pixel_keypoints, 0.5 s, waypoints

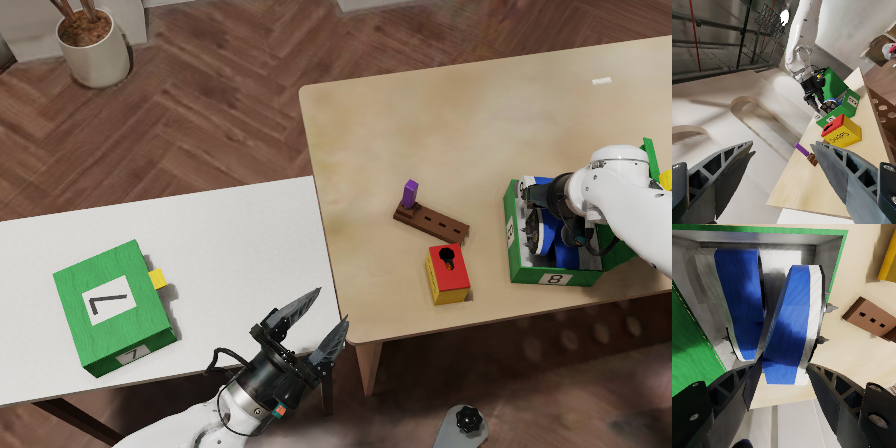R 375 -36 1110, -4 4 100, -100 -7 -3, 50. L -8 126 939, 69 -71 15, 55 65 52, 71. Camera 1051, 0 -48 -88

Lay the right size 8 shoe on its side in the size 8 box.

R732474519713482517698480518 L439712500512650501476595499
